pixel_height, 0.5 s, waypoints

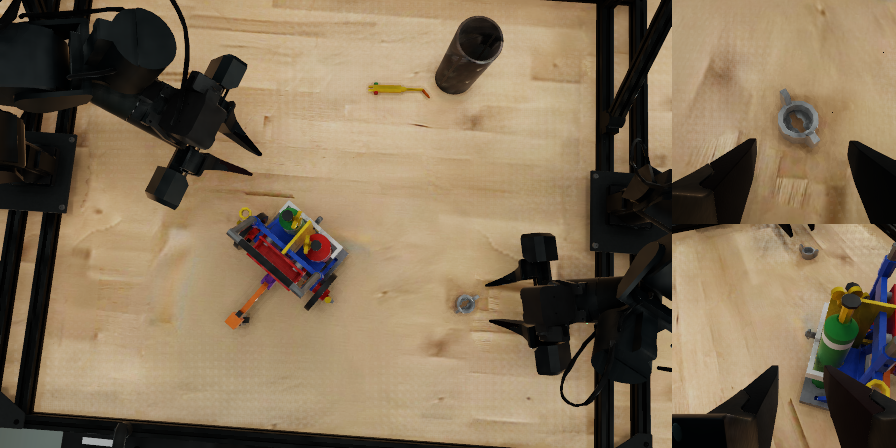R -111 582 152, 73 60 -33, -41 0 -91, 24. L 235 711 -29, -71 70 -5, -8 0 100, 48. Camera 756, 0 99 12, 100 0 0

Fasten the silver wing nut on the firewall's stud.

R248161175500500500499 L471303016500500500501
